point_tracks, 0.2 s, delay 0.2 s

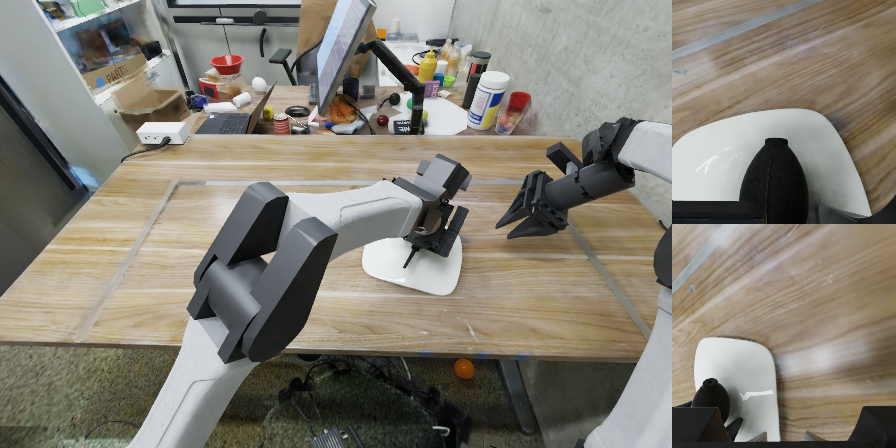R 346 12 605, -44 33 84, 78 61 17, 32. L 183 40 645, 37 9 92, 84 38 -38, 74. Camera 542, -1 -69 -73
0: (572.2, 207.6, 0.505)
1: (498.3, 222.1, 0.601)
2: (515.8, 237.5, 0.609)
10: (413.4, 240.7, 0.534)
11: (442.2, 251.9, 0.627)
12: (400.8, 234.1, 0.663)

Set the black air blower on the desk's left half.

0: (572.3, 207.2, 0.504)
1: (498.4, 221.7, 0.601)
2: (515.9, 237.0, 0.609)
10: (413.9, 237.4, 0.542)
11: (441.8, 246.4, 0.635)
12: (405.0, 230.4, 0.668)
